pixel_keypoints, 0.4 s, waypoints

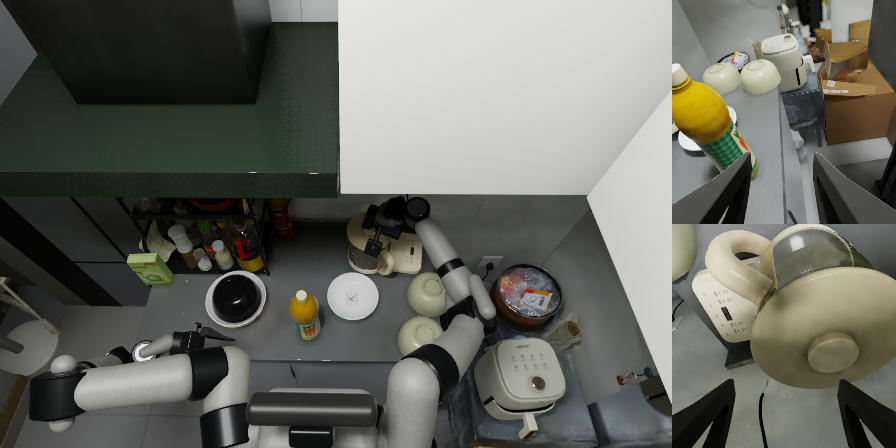R 140 17 1230, 6 32 95, -93 -33 17, 65. L -265 310 1017, 96 16 22, -7 92 -39, 39. Camera 1290, -2 -56 -83

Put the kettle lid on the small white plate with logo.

R531479502546499502522488504 L344678500392706499396665501
